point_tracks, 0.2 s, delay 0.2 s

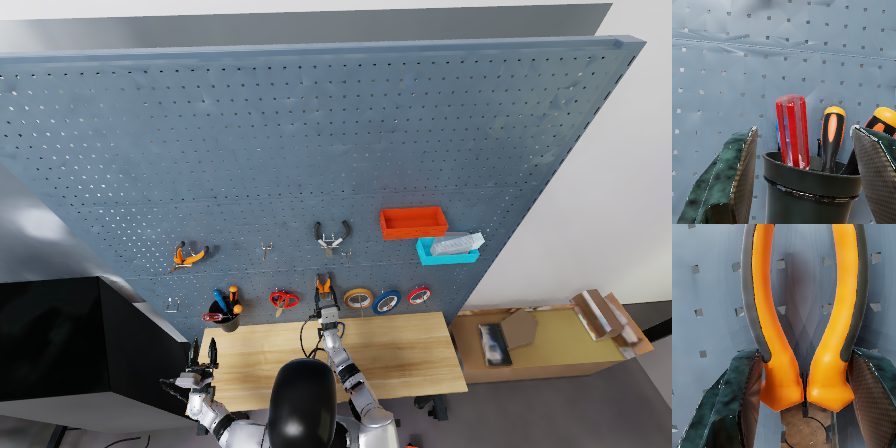R -40 213 936, -16 -92 35, 98 -12 12, 42. L -386 348 835, -3 -98 22, 100 -4 -6, 45. Camera 1145, -1 -66 -75
0: (329.4, 327.0, 0.894)
1: (314.5, 290.2, 0.932)
2: (333.3, 287.3, 0.940)
10: (201.5, 387.5, 0.810)
11: (215.4, 342.4, 0.834)
12: (193.9, 342.7, 0.837)

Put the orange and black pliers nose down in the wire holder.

0: (330.4, 330.0, 0.909)
1: (322.1, 292.7, 0.951)
2: (328.0, 291.8, 0.953)
10: (201.6, 387.5, 0.810)
11: (215.7, 342.4, 0.834)
12: (193.8, 342.7, 0.837)
